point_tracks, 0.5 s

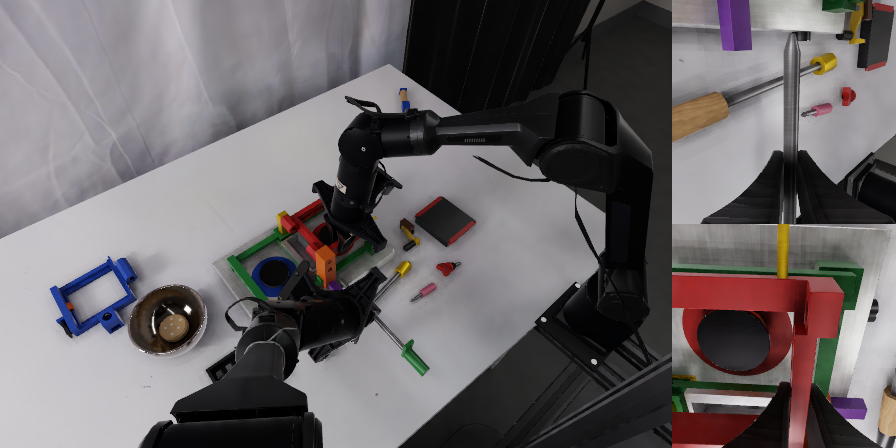R 9 32 754, -14 68 72, 63 62 -46, 10. L 51 136 673, 54 7 84, 55 -78 -29, 8. Camera 697, 0 -61 -79
0: (353.2, 191.8, 0.668)
1: (335.9, 237.0, 0.761)
2: (346.8, 248.0, 0.747)
10: (325.5, 320.5, 0.572)
11: (374.2, 305.1, 0.669)
12: (363.9, 318.0, 0.677)

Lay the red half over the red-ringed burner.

0: (352.8, 193.9, 0.673)
1: (337.7, 240.8, 0.763)
2: (345.0, 248.1, 0.754)
10: (325.4, 320.2, 0.572)
11: (372.7, 306.7, 0.670)
12: (365.3, 315.9, 0.676)
